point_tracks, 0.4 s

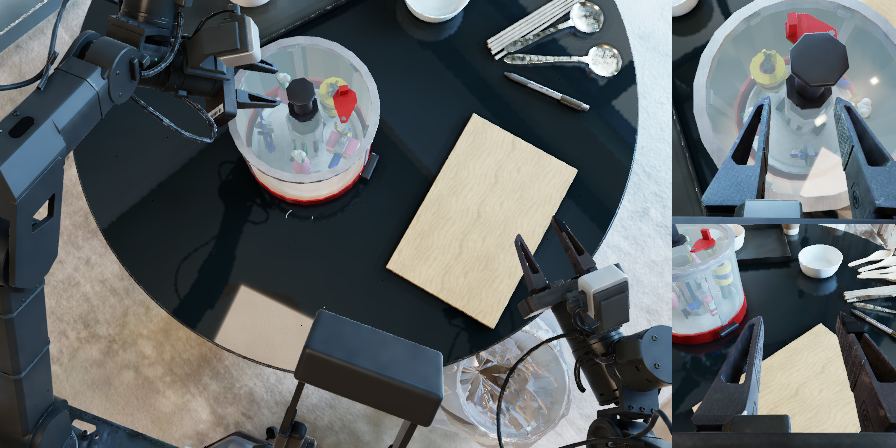R 245 13 727, -35 -88 31, 93 -35 5, 44. L -82 -174 771, 78 2 62, 10 98 -17, 39. Camera 960, 0 -16 -99
0: (590.5, 329.4, 0.689)
1: (517.3, 244.5, 0.725)
2: (566.6, 225.5, 0.728)
10: (181.7, 69.4, 0.697)
11: (272.9, 108.8, 0.767)
12: (269.0, 64.9, 0.776)

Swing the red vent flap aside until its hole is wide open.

0: (590.5, 329.2, 0.689)
1: (517.1, 244.5, 0.725)
2: (566.9, 225.3, 0.728)
10: (193.4, 78.6, 0.641)
11: (291.9, 90.7, 0.715)
12: (275.7, 52.9, 0.722)
